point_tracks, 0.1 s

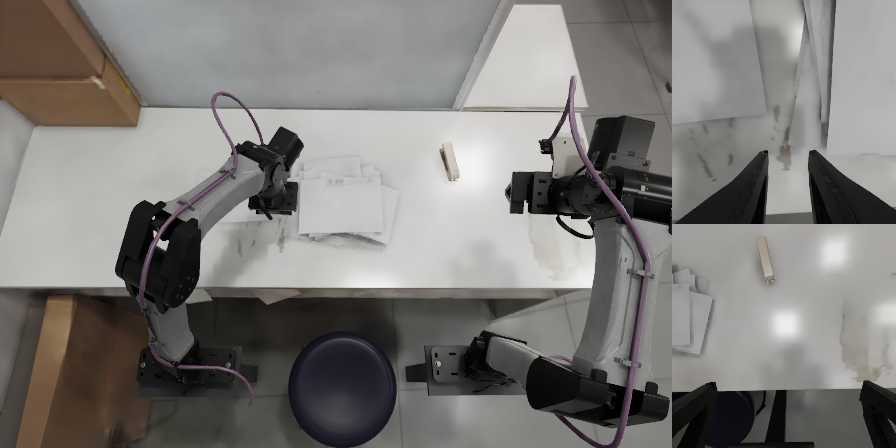R 353 -54 713, -2 -9 100, 100 3 2, 90. L -132 -35 941, 2 30 95, 100 4 -3, 26. Camera 952, 1 -36 -93
0: (578.2, 194.7, 0.594)
1: (505.5, 192.3, 0.712)
2: (566.9, 194.1, 0.714)
10: (270.5, 189.4, 0.826)
11: (289.0, 209.3, 0.940)
12: (269.6, 208.6, 0.942)

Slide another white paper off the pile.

0: (578.2, 194.8, 0.594)
1: (505.5, 192.4, 0.712)
2: (566.9, 194.1, 0.714)
10: (277.9, 186.9, 0.823)
11: (294.3, 207.0, 0.937)
12: (274.5, 207.0, 0.937)
